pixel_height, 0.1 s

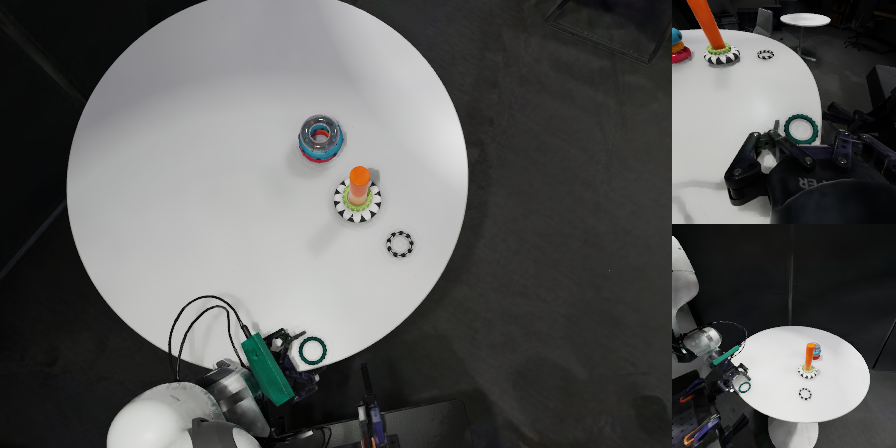R -58 1282 13, 70 58 42, 52 0 -86, 79. Camera 1294, -1 98 22, 100 1 0

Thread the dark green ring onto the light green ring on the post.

R313350012500500500496
